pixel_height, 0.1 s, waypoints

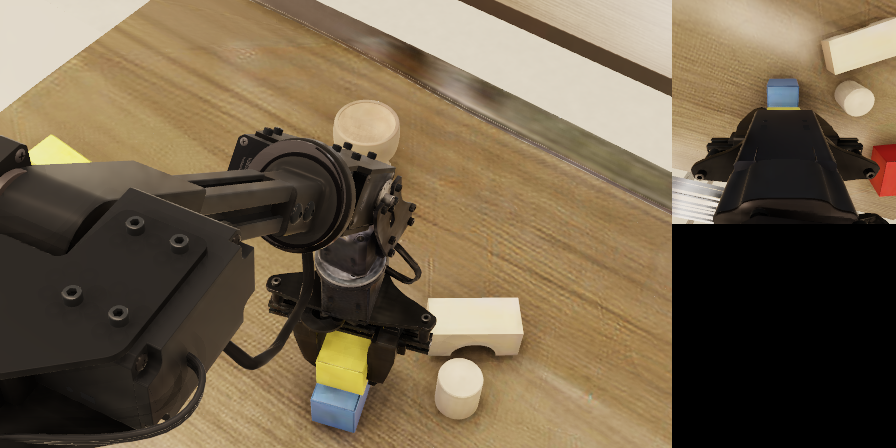R 8 542 313, 0 100 -2, 95 -1 -30, 30. Camera 592, 0 80 61, 100 0 0

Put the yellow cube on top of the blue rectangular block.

R348349052499500501514
